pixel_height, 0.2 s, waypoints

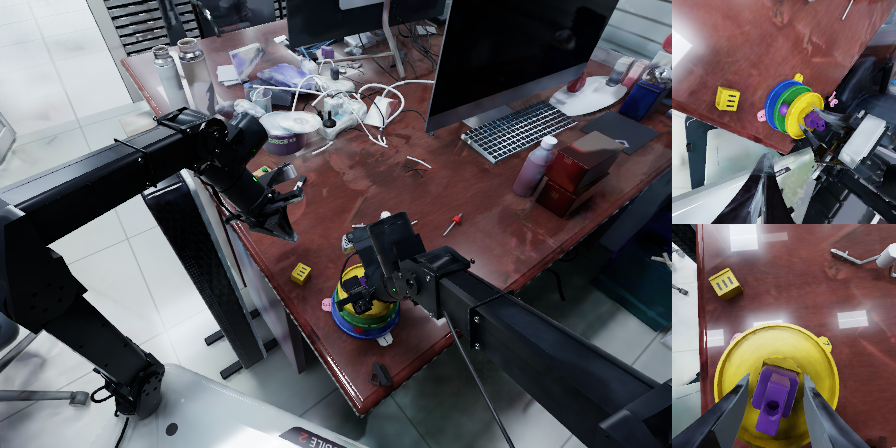R 63 572 343, -24 86 45, 89 1 47, 48. L -79 494 401, 56 82 -11, 80 -56 -19, 0. Camera 654, 0 75 66, 100 0 0

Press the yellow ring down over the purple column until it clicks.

R370290078498500499456 L304242152449471493500
